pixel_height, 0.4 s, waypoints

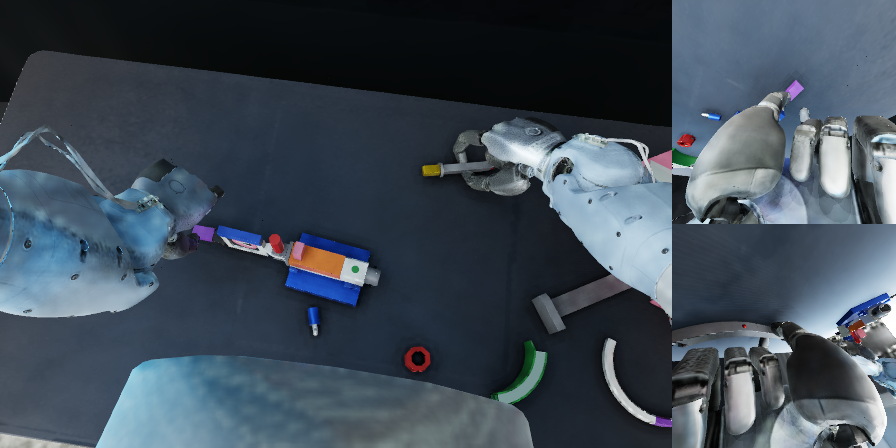R 201 764 361, -43 90 4, 7 8 -99, 10, tips -48 -84 193, -46 -100 194, -27 -76 98, -7 -80 92, 11 -87 83. L -196 703 247, -19 98 8, 22 -4 98, 27, tips -47 78 196, -47 114 196, -22 76 100, -3 78 94, 16 85 83. Camera 773, 0 94 33, 100 0 0

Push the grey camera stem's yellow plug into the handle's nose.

R465164027501501501490t500500500i500499500 L197223071500499500502t501501500i500499500m500500500
